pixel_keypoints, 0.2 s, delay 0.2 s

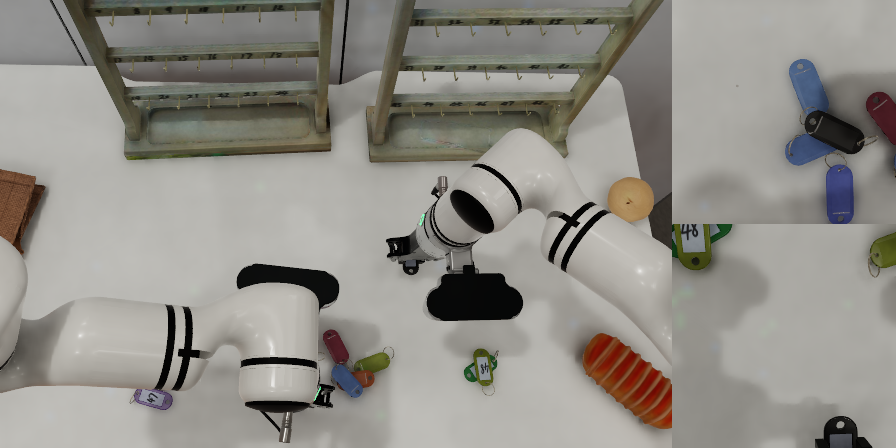R 101 43 861, -12 23 97, -99 0 -12, 21. L -50 210 780, -4 36 93, 99 13 0, 37. Camera 866, 4 -36 -93

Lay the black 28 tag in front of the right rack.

R597522505588549504561549505 L458727515482752512439743513
